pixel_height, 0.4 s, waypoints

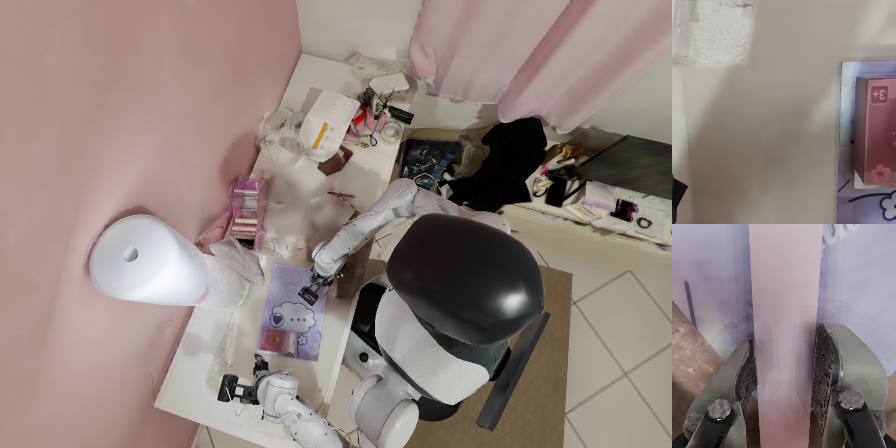R -61 1228 138, -18 96 -23, -78 0 62, 30. L -270 1100 -185, -54 84 6, 14 2 99, 119. Camera 1249, 0 96 30, 100 0 0

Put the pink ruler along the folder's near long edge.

R318282037499500502483 L252377150500500500499
